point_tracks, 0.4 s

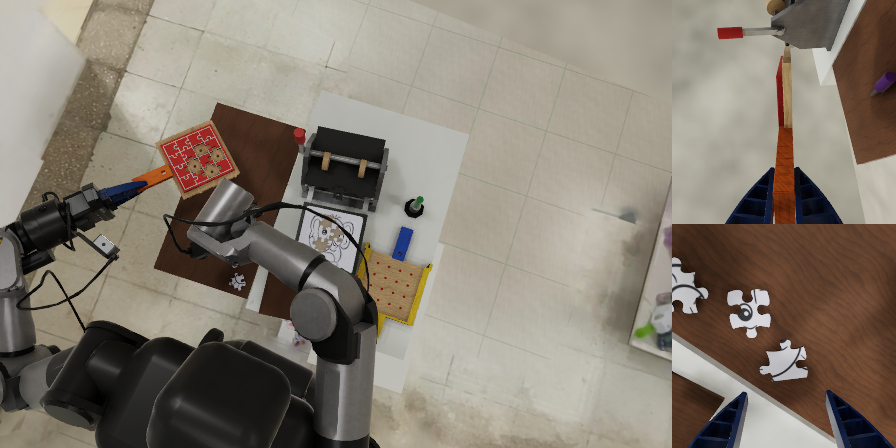R -191 33 1211, 1 17 99, -39 -91 16, 51. L -403 -80 1107, 87 -43 25, -15 25 96, 12. Camera 1245, 0 -18 -98
0: (241.7, 230.4, 1.093)
1: (257.1, 253.2, 1.206)
2: (245.7, 224.5, 1.217)
10: (83.4, 209.6, 1.077)
11: (142.3, 187.5, 1.122)
12: (139.2, 182.5, 1.092)

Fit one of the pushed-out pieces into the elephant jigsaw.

0: (242.1, 232.0, 1.105)
1: (256.5, 255.0, 1.217)
2: (246.4, 226.2, 1.229)
10: (83.4, 209.6, 1.077)
11: (141.7, 186.6, 1.116)
12: (139.8, 183.4, 1.097)
